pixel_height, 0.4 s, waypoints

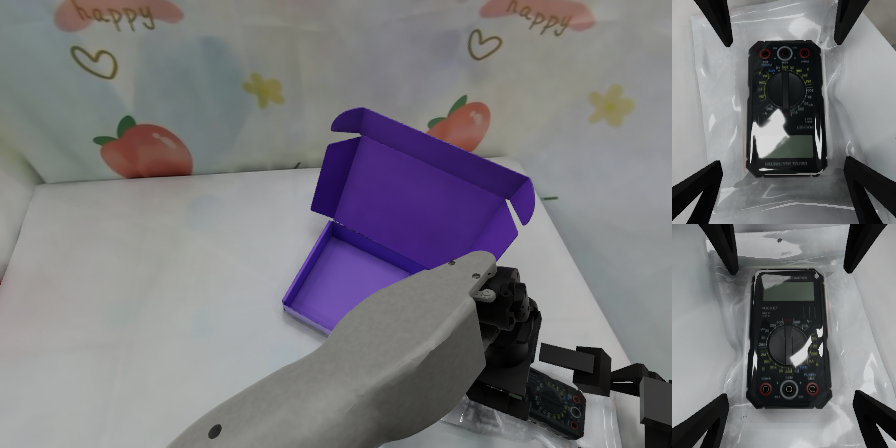R 370 495 9, -52 81 26, 44 0 90, 89. L 271 491 61, 50 83 -26, -46 0 -89, 89. Camera 540, 4 85 52, 100 -5 0

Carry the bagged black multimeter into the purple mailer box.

R577414025500501501501 L509378027499499500500
